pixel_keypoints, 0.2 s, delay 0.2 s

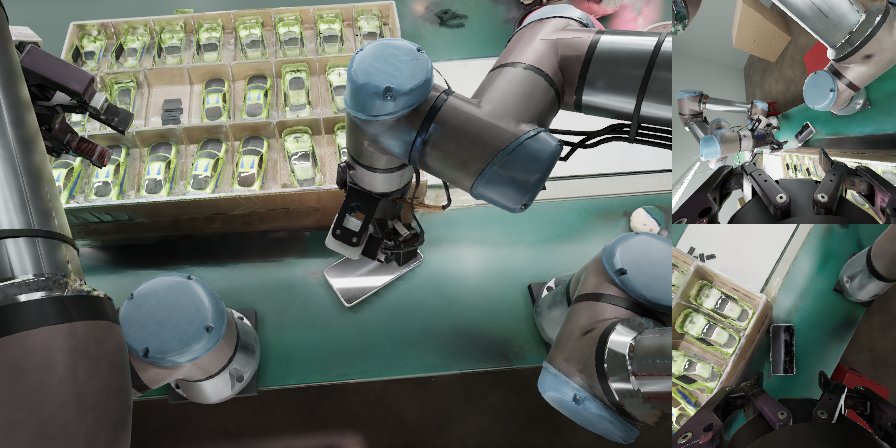R 53 16 683, 2 47 88, 54 74 -41, 87. L -234 -86 514, 78 42 46, -59 27 76, 87. Camera 788, -1 -47 -88

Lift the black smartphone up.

R533466562510487552551570553 L163289500274409503300349496
